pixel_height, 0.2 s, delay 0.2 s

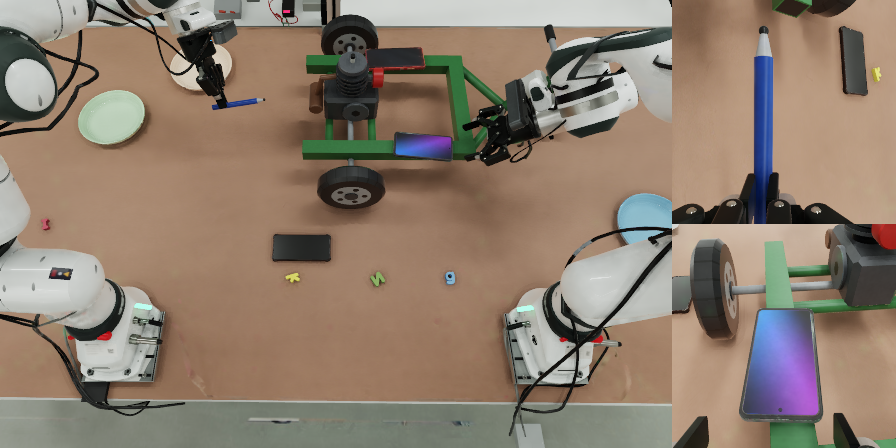R 325 860 579, -78 62 6, 7 0 100, 89. L -297 837 690, 26 81 -53, -5 -53 -84, 12. Camera 1026, 0 92 38, 100 0 0

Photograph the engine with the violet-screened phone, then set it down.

R463142162500501501499 L222103189500500500488
